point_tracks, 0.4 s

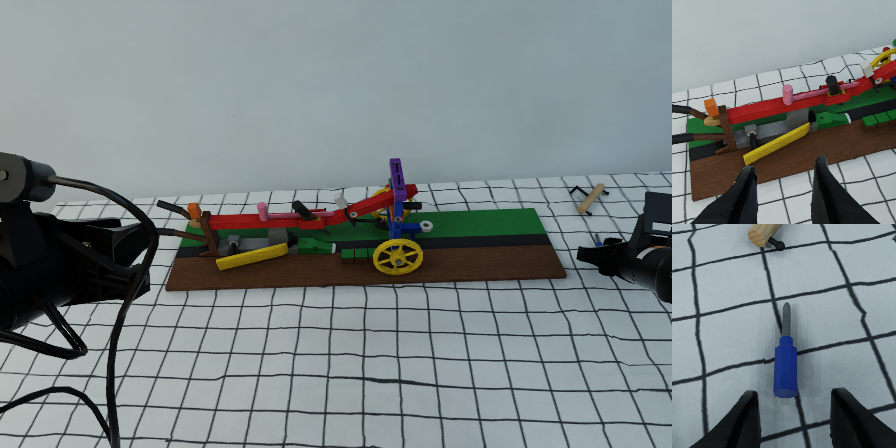R 432 46 659, 22 -7 97, 97 14 -21, 29. L -185 8 375, 27 -28 92, 96 17 -23, 22. Camera 550, -5 -72 -70
0: (654.8, 266.6, 0.542)
1: (597.7, 251.4, 0.664)
2: (633.0, 256.3, 0.654)
10: (-13.8, 291.3, 0.264)
11: (146.5, 237.6, 0.370)
12: (106.5, 229.5, 0.380)

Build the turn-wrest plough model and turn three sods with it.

0: (651.1, 264.0, 0.547)
1: (594.9, 250.5, 0.670)
2: (630.8, 255.7, 0.659)
10: (-13.7, 291.4, 0.264)
11: (147.2, 237.6, 0.370)
12: (106.5, 229.6, 0.380)
